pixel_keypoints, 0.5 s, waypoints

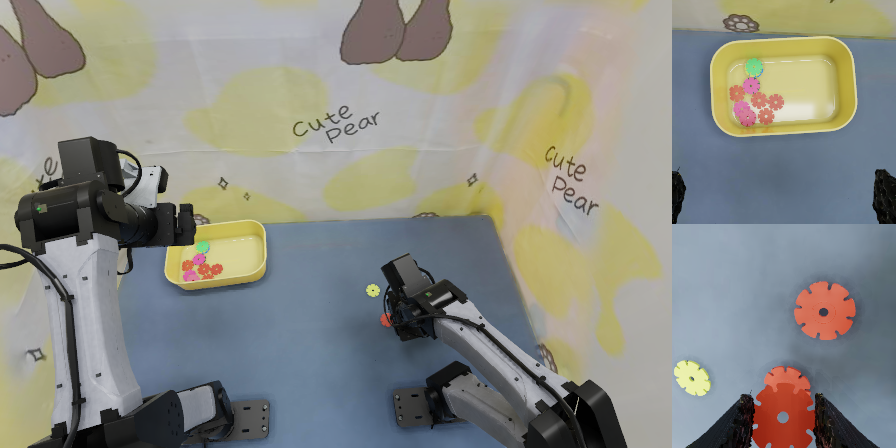R 146 206 811, -3 30 95, 24 93 -28, 32. L -300 10 632, -3 8 100, 100 -7 3, 94. Camera 841, 0 -56 -83

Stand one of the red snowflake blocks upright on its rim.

R599582535571585522571613519 L293500500
